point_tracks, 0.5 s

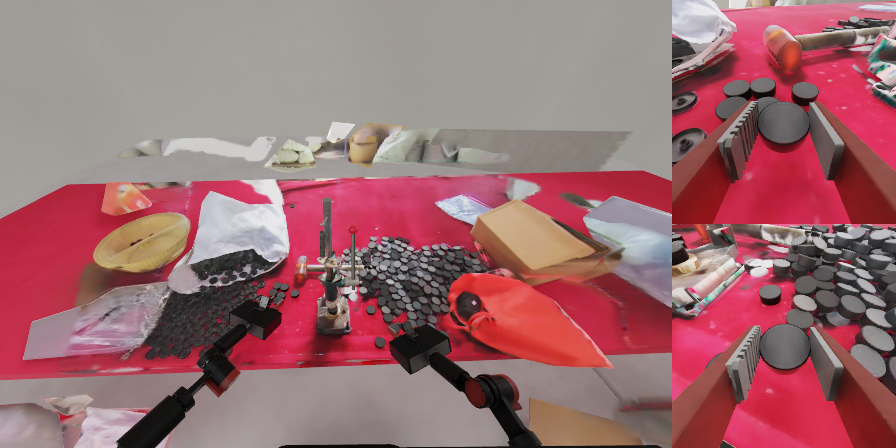R 196 342 749, -33 -2 94, 92 -25 32, 33. L -219 286 847, 36 -18 91, 92 22 -32, 33. Base. Camera 783, -1 -80 -60
0: (420.7, 348.0, 0.636)
1: (388.9, 331.6, 0.741)
2: (402.5, 325.2, 0.758)
10: (254.6, 319.4, 0.738)
11: (282.9, 303.5, 0.839)
12: (270.9, 298.8, 0.856)
base: (0.000, 0.000, 0.000)

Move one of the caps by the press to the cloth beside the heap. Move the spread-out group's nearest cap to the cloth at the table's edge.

0: (420.7, 348.0, 0.636)
1: (389.7, 331.2, 0.742)
2: (401.8, 325.6, 0.757)
10: (255.9, 360.5, 0.652)
11: (292.0, 343.3, 0.738)
12: (282.4, 334.5, 0.761)
base: (0.000, 0.000, 0.001)
